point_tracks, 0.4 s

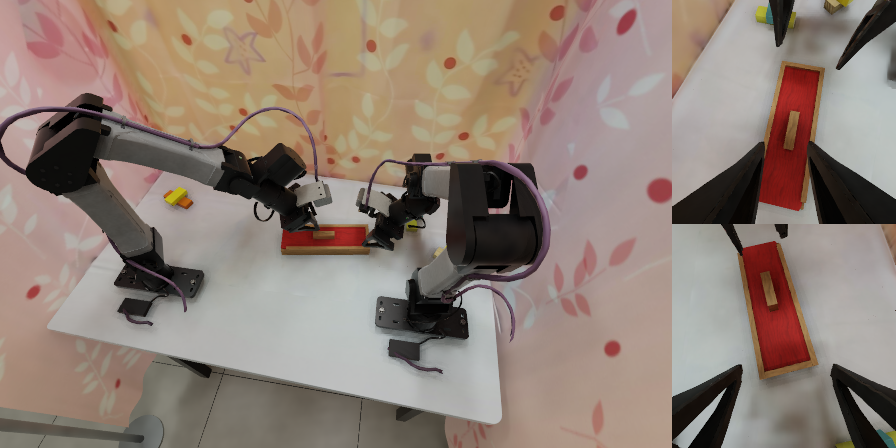R 87 12 791, -60 37 71, 23 -77 60, 90. L -57 -10 775, 57 39 72, 21 78 -59, 42. Camera 707, 0 -60 -80
0: (406.1, 209.7, 0.706)
1: (366.4, 246.2, 0.759)
2: (373.6, 212.7, 0.824)
10: (279.3, 198.5, 0.689)
11: (315.4, 229.9, 0.757)
12: (311.3, 210.6, 0.794)

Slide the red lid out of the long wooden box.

0: (404.8, 207.0, 0.715)
1: (366.6, 246.1, 0.758)
2: (367.7, 211.4, 0.824)
10: (285.1, 199.0, 0.696)
11: (321.3, 232.2, 0.755)
12: (320.2, 212.5, 0.792)
